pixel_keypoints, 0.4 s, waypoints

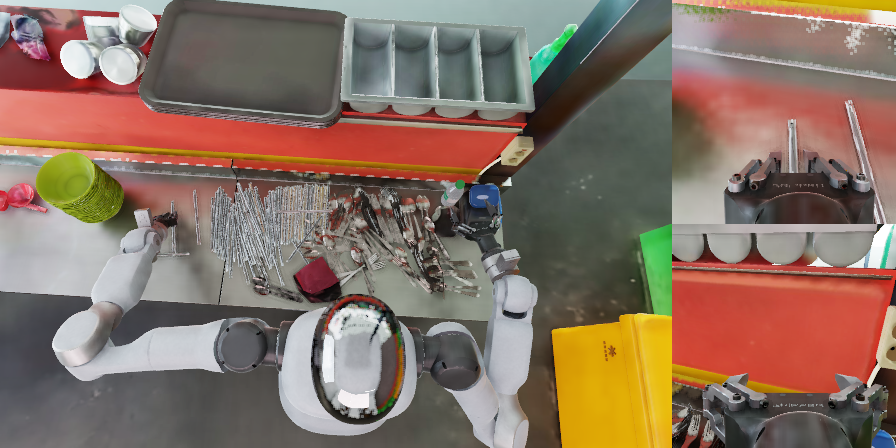R 388 -63 1108, -22 -83 52, 97 -22 5, 102. L -599 -40 1373, -11 -35 93, 99 -15 6, 26. Camera 1315, 1 -30 -95

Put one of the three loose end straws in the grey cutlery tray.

L327501501341483500335484501
